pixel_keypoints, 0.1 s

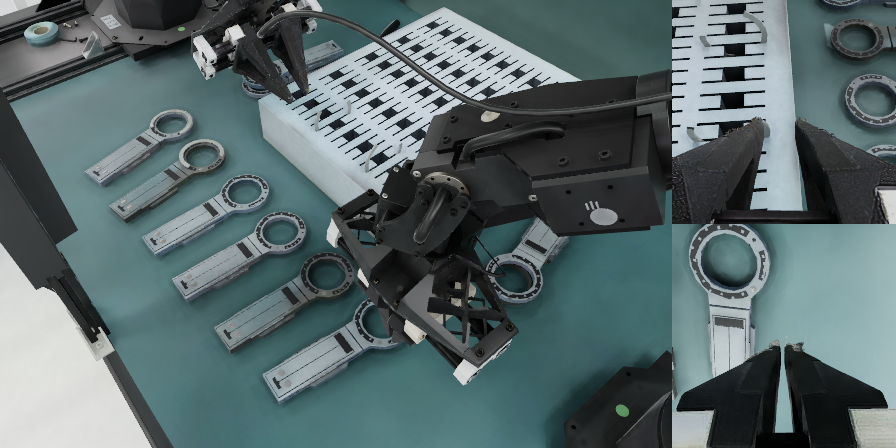R 52 87 474, -5 58 81, 62 65 -43, 0. L -48 -153 644, 54 83 -10, -80 49 -34, 16. Camera 510, -1 -64 -77

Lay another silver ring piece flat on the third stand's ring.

R585549507555653505571678504 L408178516452311515479290520
